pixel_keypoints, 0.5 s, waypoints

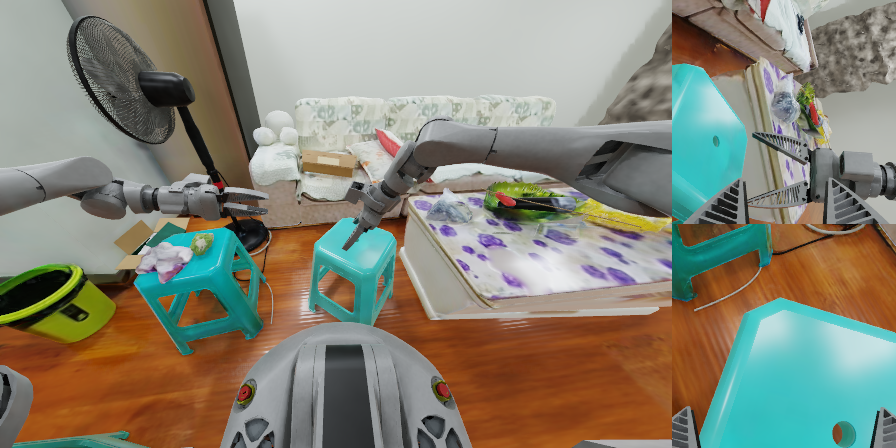R 53 38 683, -37 54 76, 33 -69 65, 119. L -221 -60 571, 93 1 37, 30 -63 -72, 52. Base. Camera 982, 0 -79 -62

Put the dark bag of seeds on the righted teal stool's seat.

R572450574553503583557461567 L382467500428455494428483505 B500500500
